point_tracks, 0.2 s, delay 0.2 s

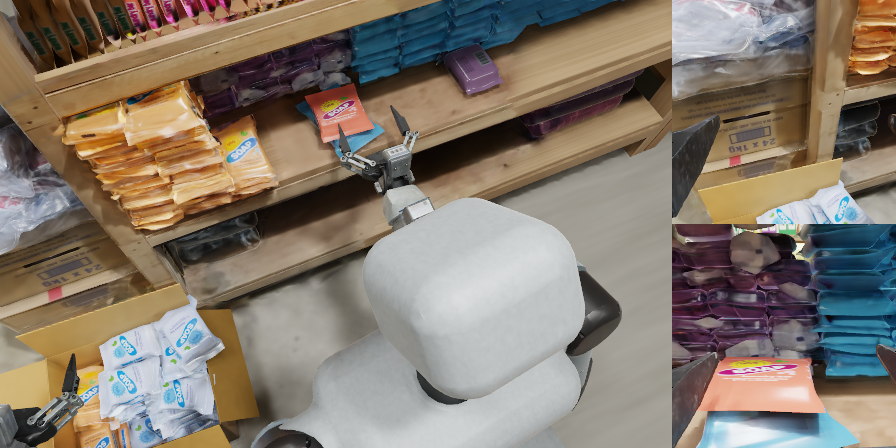R 52 -195 1002, -35 -89 27, 94 -33 12, 100. L -414 184 770, -11 -74 66, 99 -9 7, 101. Camera 1458, 0 -44 -90
0: (390.2, 173.5, 0.969)
1: (333.3, 125.7, 0.995)
2: (395.8, 104.8, 1.009)
10: (12.1, 445.2, 0.691)
11: (80.8, 353.1, 0.774)
12: (-10.0, 362.5, 0.766)

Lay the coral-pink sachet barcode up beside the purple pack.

0: (385.6, 176.7, 0.965)
1: (328.7, 128.6, 0.992)
2: (392.1, 108.1, 1.006)
